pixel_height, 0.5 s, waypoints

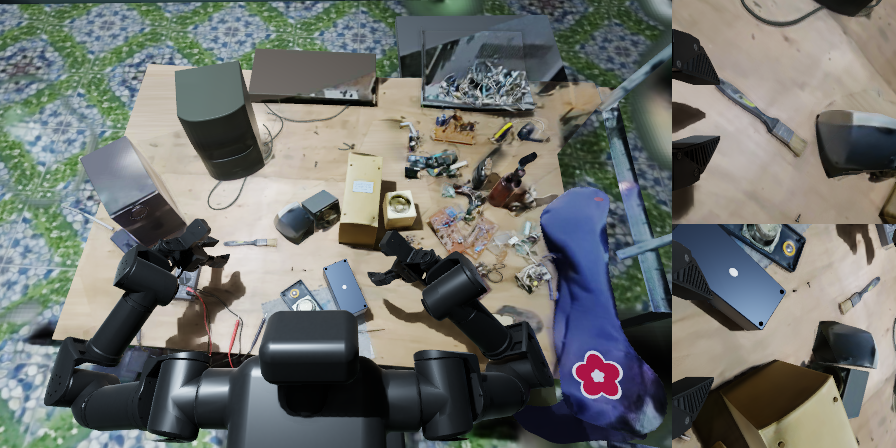R 115 1103 373, -47 83 29, 53 1 85, 73. L -358 1142 430, 27 87 40, 64 15 -75, 49. Camera 1244, 0 91 41, 100 1 0

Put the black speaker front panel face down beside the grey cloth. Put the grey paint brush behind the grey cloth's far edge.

R330285111501441458499 L232242070474548532499
